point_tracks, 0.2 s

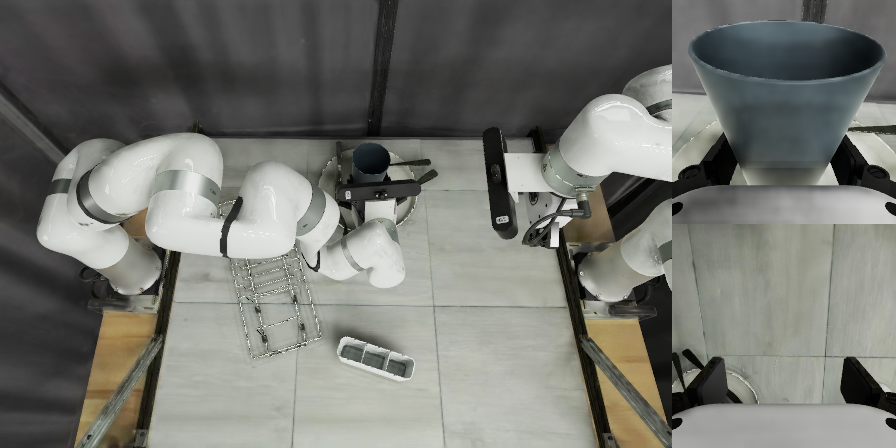R 340 -11 770, 4 37 93, -2 93 -37, 89. L 78 -112 1053, -8 -74 67, 100 -7 4, 77. Camera 984, 0 -41 -91
0: (554.7, 187.3, 0.659)
1: (521.7, 190.4, 0.790)
2: (530.7, 246.5, 0.750)
10: (374.9, 213.5, 0.972)
11: (387.8, 176.8, 1.054)
12: (348.2, 179.5, 1.051)

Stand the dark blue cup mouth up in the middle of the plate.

10: (375.1, 214.3, 0.974)
11: (379.6, 178.2, 1.055)
12: (356.9, 179.7, 1.053)
